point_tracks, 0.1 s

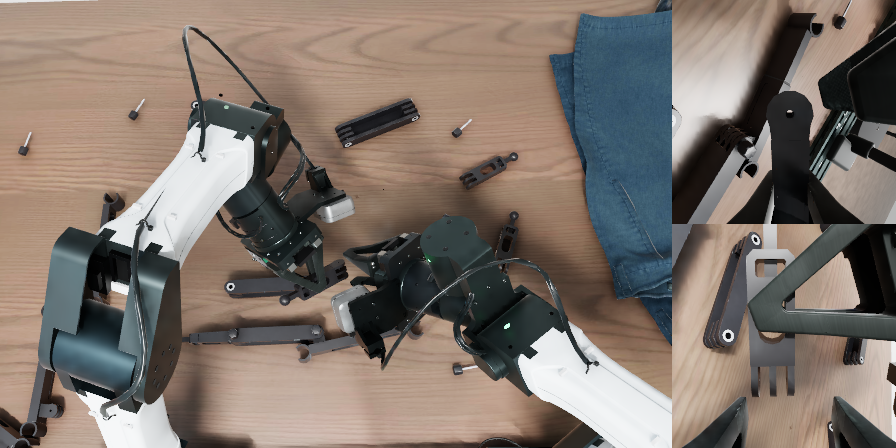R 26 55 801, -72 -16 68, -22 -87 -45, 40. L -27 72 807, 49 69 53, 54 23 -81, 13. Camera 907, -2 -34 -94
0: (436.5, 290.6, 0.720)
1: (361.7, 287.8, 0.815)
2: (351.8, 247.6, 0.788)
10: (261.4, 214.2, 0.744)
11: (321.5, 285.8, 0.793)
12: (307.8, 277.5, 0.821)

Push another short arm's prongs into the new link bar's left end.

0: (432.8, 291.6, 0.736)
1: (359.9, 301.2, 0.828)
2: (349.0, 259.4, 0.809)
10: (228.9, 217.1, 0.716)
11: (293.8, 282.6, 0.777)
12: (286.3, 276.3, 0.793)
